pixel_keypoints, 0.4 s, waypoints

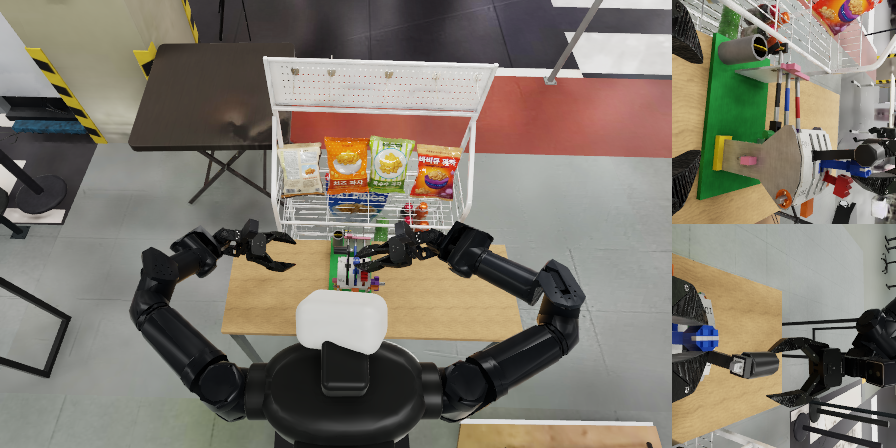R 66 116 1227, -87 25 42, 0 -86 51, 22. L -131 102 1340, 88 20 43, 5 86 -50, 80. Camera 1347, 1 -50 -86

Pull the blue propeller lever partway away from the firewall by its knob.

R557550494520567500521557490 L427536501461566500461526500
